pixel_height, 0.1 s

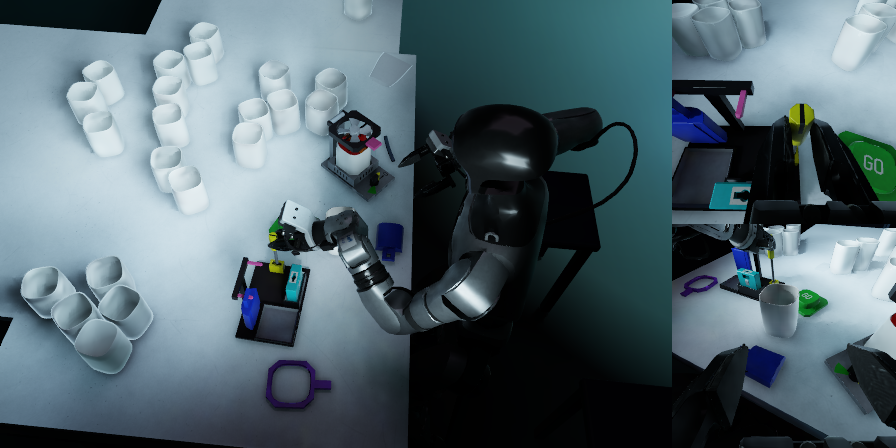R 165 953 767, -87 37 -32, -34 1 94, 79. L -121 968 618, -87 48 14, 16 -1 99, 16. Camera 1090, 0 83 56, 100 0 0

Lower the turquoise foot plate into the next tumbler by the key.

R411179137500500500501 L274243117500500500485
